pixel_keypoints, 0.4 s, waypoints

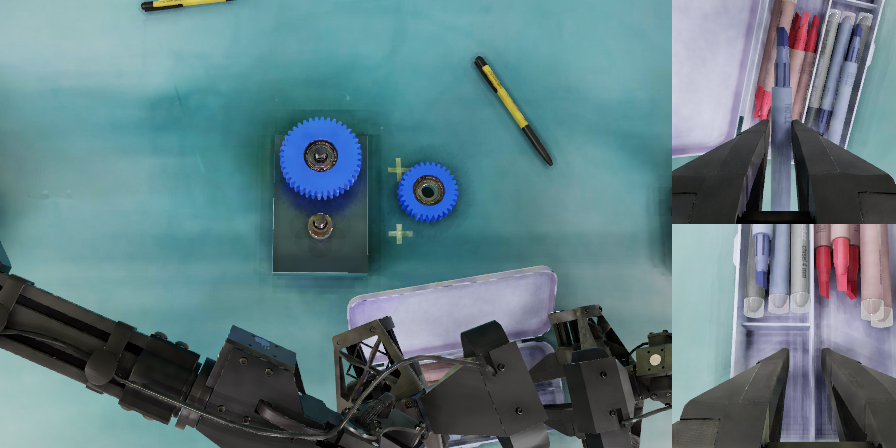R 192 176 772, -68 27 68, -18 -96 20, 16. L 71 153 667, 33 3 94, 36 92 -16, 10. Camera 804, 2 -21 -98

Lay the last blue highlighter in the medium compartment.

R796730504689775506683729505 L569831564606818551602786549
